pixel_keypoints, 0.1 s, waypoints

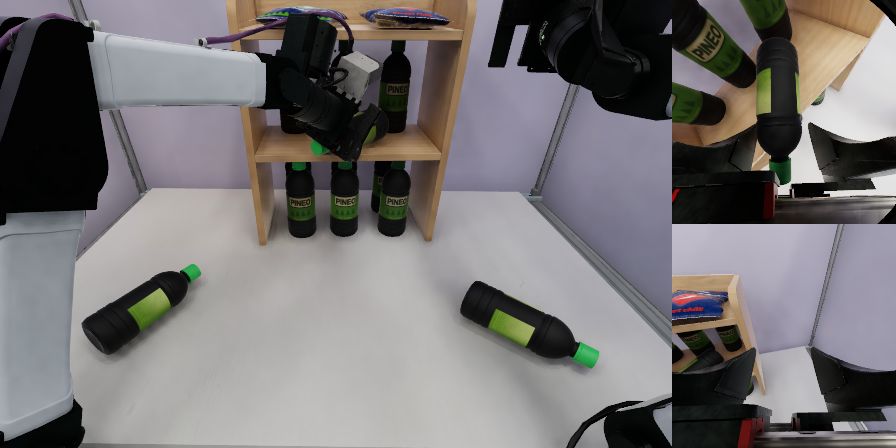R 287 -256 476, 24 -65 72, 97 12 -22, 87. L 11 -157 645, 46 -4 89, 72 60 -35, 79. Camera 459, 1 -84 -54

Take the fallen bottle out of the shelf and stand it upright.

R722270501659230501746230498 L476354525529393520490352521
